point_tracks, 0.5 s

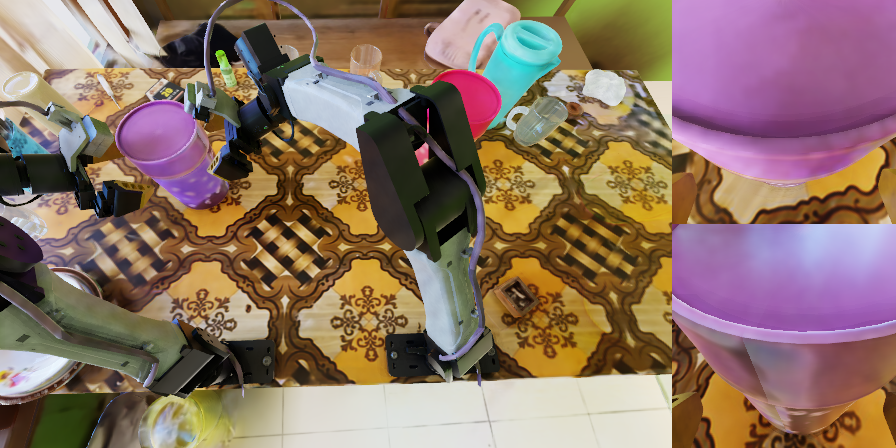R -226 -140 525, -86 37 35, -23 -89 38, 94. L -351 -95 501, 63 -19 75, 59 75 -30, 94. Camera 574, 2 -38 -93
0: (263.1, 114.9, 0.483)
1: (214.7, 173.6, 0.503)
2: (210.8, 124.1, 0.547)
10: (38.7, 174.2, 0.410)
11: (148.3, 193.3, 0.483)
12: (123.5, 148.3, 0.518)

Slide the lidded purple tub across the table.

0: (239.2, 119.9, 0.472)
1: (189.9, 180.2, 0.487)
2: (184.3, 128.4, 0.528)
10: (61.7, 161.6, 0.416)
11: (166.5, 183.1, 0.481)
12: (144.4, 138.2, 0.520)
